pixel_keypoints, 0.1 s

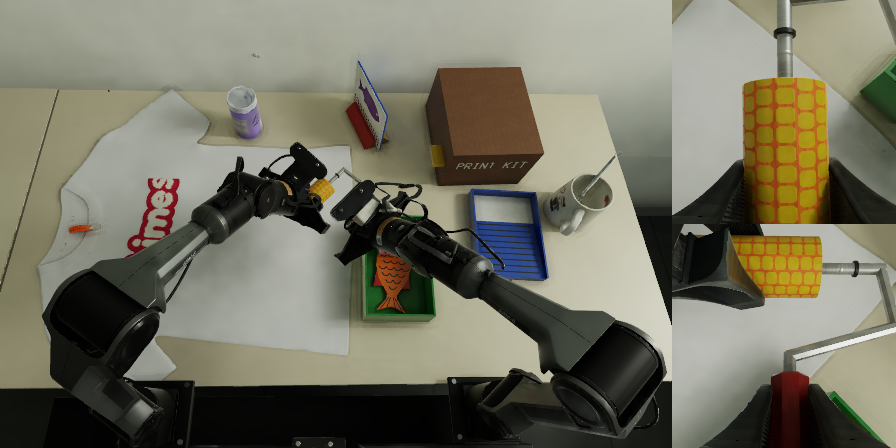R 37 -6 798, -39 -17 91, 71 -68 17, 20. L -53 -44 837, 33 0 94, 71 66 -25, 41. Camera 874, 3 -39 -92

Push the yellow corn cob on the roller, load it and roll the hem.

R549515499513503501522489497 L451453502486469504470448499
